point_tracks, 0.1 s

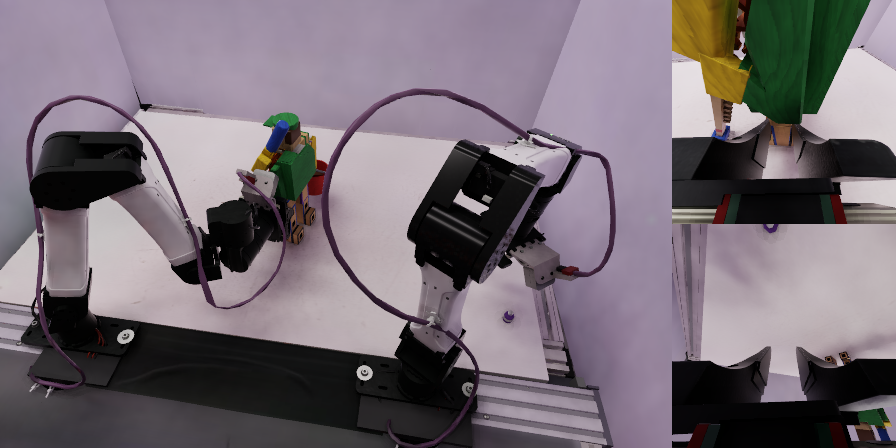R 275 38 824, -7 64 77, -88 31 -34, 41. L -113 -34 913, 34 -65 68, 94 25 -24, 32. Camera 727, 0 -70 -71
0: (504.3, 200.9, 0.732)
1: (493.4, 238.7, 0.834)
2: (468.4, 249.4, 0.813)
10: (255.6, 247.4, 0.832)
11: (293.6, 210.9, 0.907)
12: (271.1, 205.1, 0.919)

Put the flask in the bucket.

0: (518.5, 219.4, 0.713)
1: (510.1, 259.6, 0.810)
2: (481.8, 268.0, 0.794)
10: (253.5, 252.3, 0.839)
11: (287.9, 216.9, 0.921)
12: (270.6, 211.7, 0.928)
